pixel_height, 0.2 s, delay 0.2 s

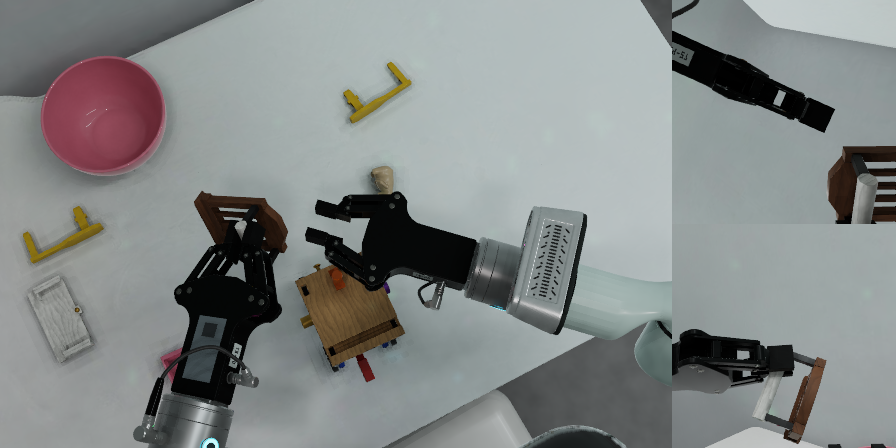R -11 702 170, -95 4 29, 30 11 95, 20. L -74 641 145, 22 7 97, -88 44 17, 9. Camera 949, 0 97 23, 100 0 0

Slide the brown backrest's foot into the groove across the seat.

R324228251495511512499 L260215326508496485491
